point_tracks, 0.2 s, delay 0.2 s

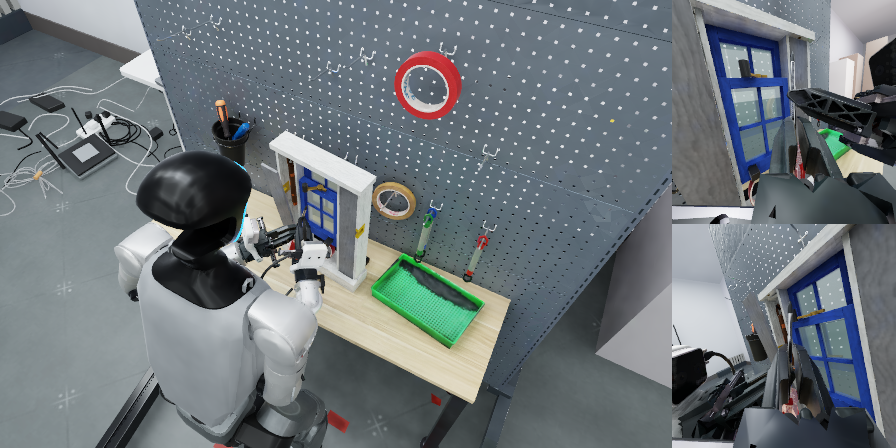R -75 -3 981, -10 -95 29, 94 0 33, 5. L -88 12 1002, 91 -40 -3, 32 78 -54, 5. Camera 1014, 0 -64 -77
0: (306.2, 276.7, 0.946)
1: (296.3, 222.5, 0.976)
2: (307.4, 222.6, 0.985)
10: (247.9, 250.9, 1.006)
11: (298.3, 233.8, 0.995)
12: (295.2, 224.9, 1.009)

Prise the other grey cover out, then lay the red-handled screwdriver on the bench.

0: (306.0, 276.6, 0.946)
1: (296.6, 222.5, 0.977)
2: (305.5, 222.4, 0.984)
10: (248.1, 251.0, 1.006)
11: (299.5, 236.9, 0.992)
12: (294.4, 222.4, 1.014)
